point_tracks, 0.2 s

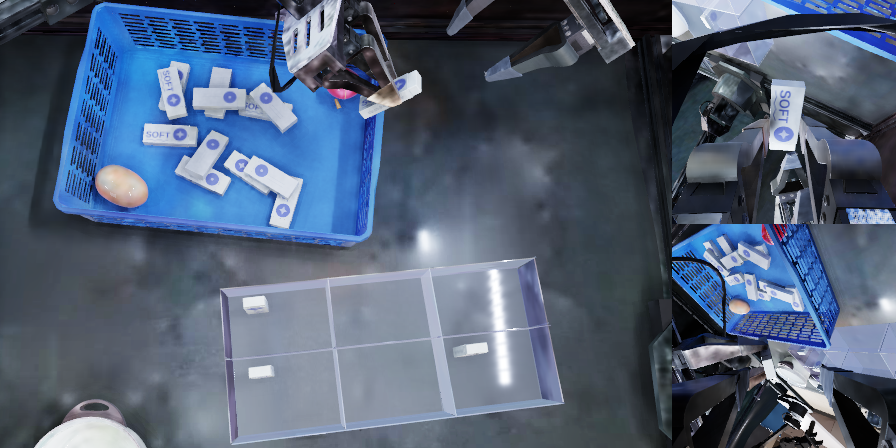R 125 -157 579, -72 45 53, 68 63 37, 49. L 49 -124 592, 69 49 53, 2 -74 67, 19. Camera 729, 4 -24 -97
0: (603.9, -44.3, 0.515)
1: (453.7, 17.3, 0.566)
2: (500.1, 74.4, 0.592)
10: (293.6, -2.2, 0.528)
11: (389.3, 74.0, 0.605)
12: (390.9, 100.3, 0.579)

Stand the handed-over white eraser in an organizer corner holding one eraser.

0: (607.8, -40.2, 0.511)
1: (455.6, 21.5, 0.559)
2: (500.2, 73.2, 0.592)
10: (296.3, 3.1, 0.544)
11: (404.4, 72.9, 0.601)
12: (407.0, 83.7, 0.586)
